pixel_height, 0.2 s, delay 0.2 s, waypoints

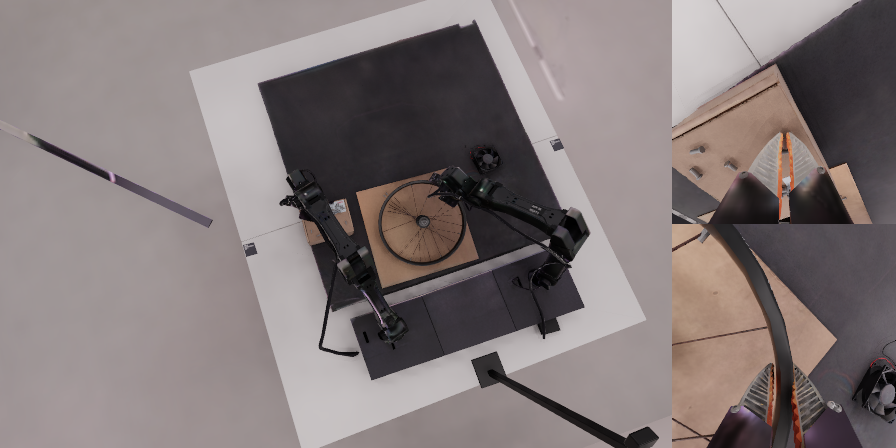R 385 1198 362, -14 92 38, 51 -26 82, 14. L -87 1199 279, -1 100 5, 22 -5 97, 5. Camera 1303, 0 98 19, 100 0 0

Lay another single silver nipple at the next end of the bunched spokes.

R443188106500500500496 L328196141513507498495
